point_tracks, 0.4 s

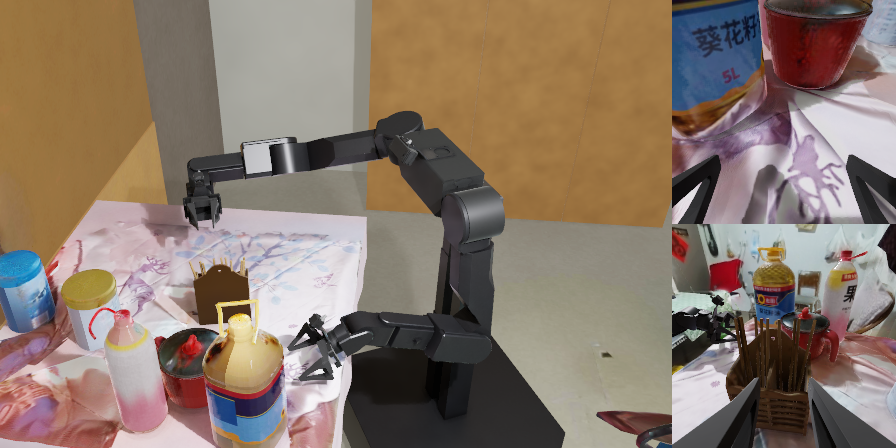R -348 2 1852, 23 62 -75, -97 13 -18, 37. L -91 329 1657, -88 47 -2, -31 -54 78, 99. Base. Camera 1270, 0 -83 -56
0: (201.6, 198.3, 1.943)
1: (216.1, 223.5, 1.858)
2: (194.5, 226.4, 1.847)
10: (342.3, 337.8, 1.659)
11: (291.5, 344.8, 1.703)
12: (304.9, 379.8, 1.610)
base: (0.000, 0.000, 0.000)

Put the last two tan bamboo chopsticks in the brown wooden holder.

done
